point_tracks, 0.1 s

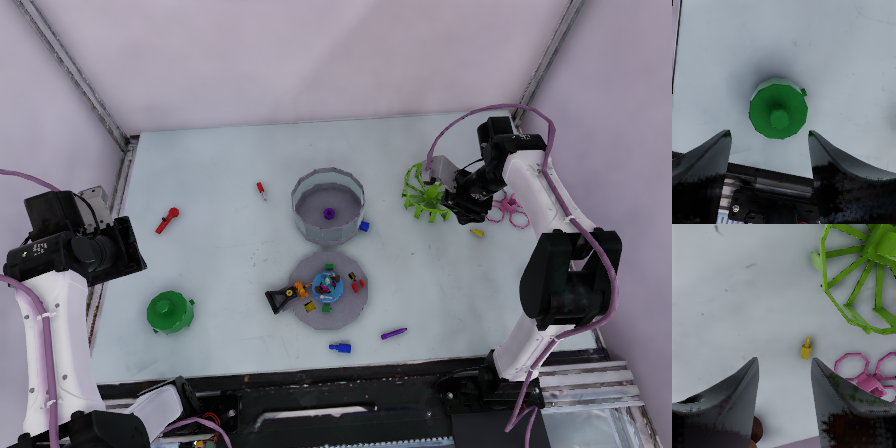R 282 -26 918, -32 33 89, 27 -87 42, 35. L -398 81 777, -14 0 99, 95 -29 13, 55. Camera 923, -1 -49 -87
0: (498.4, 190.3, 0.811)
1: (460.7, 222.8, 0.906)
2: (464.1, 201.8, 0.929)
10: (97.2, 274.6, 0.658)
11: (144.8, 261.1, 0.782)
12: (104.5, 273.1, 0.772)

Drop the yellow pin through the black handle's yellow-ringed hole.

0: (503.8, 196.6, 0.851)
1: (466.6, 228.1, 0.944)
2: (470.0, 208.5, 0.968)
10: (97.3, 274.7, 0.658)
11: (145.1, 261.1, 0.782)
12: (104.4, 273.3, 0.772)
